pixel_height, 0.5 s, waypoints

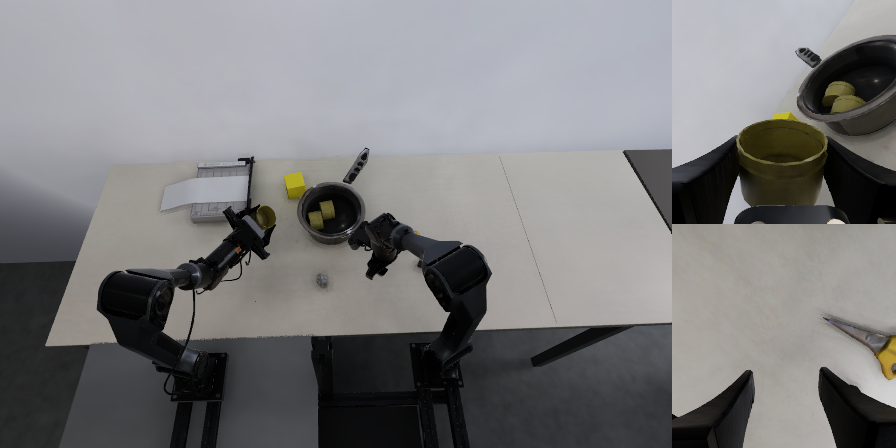R 140 957 463, 10 99 2, 59 -8 80, 53. L -197 846 546, 47 26 84, 56 65 -51, 61. Camera 1031, 0 85 53, 100 0 0

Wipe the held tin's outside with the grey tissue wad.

R344267075501516508506 L263218185500500500460
